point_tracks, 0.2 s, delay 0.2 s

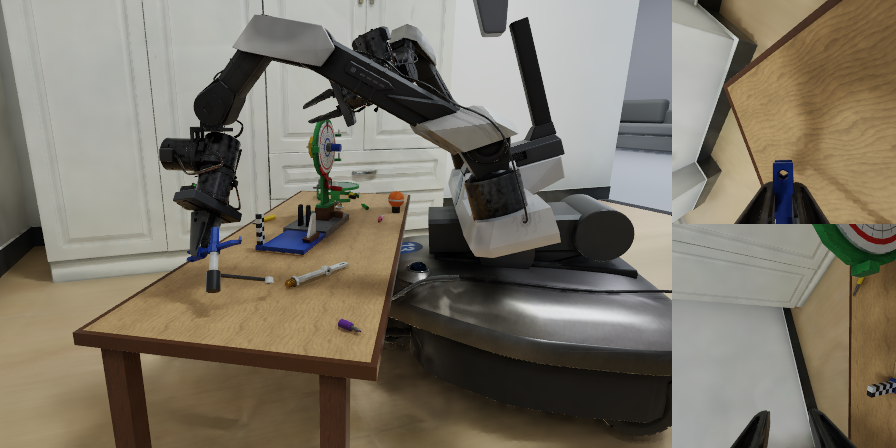R -53 -238 919, -91 31 27, 37 91 19, 28. L -219 41 689, -12 94 -32, 49 34 81, 12. Camera 600, 0 -97 -25
0: (363.5, 90.5, 0.887)
1: (307.1, 101.8, 0.914)
2: (315.5, 123.3, 0.923)
10: (214.9, 181.6, 0.727)
11: (206.6, 252.5, 0.702)
12: (191.7, 246.8, 0.676)

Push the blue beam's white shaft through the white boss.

0: (363.4, 90.4, 0.887)
1: (307.0, 101.7, 0.914)
2: (315.5, 123.3, 0.924)
10: (213.6, 147.4, 0.736)
11: (197.4, 216.0, 0.727)
12: (190.1, 213.2, 0.709)
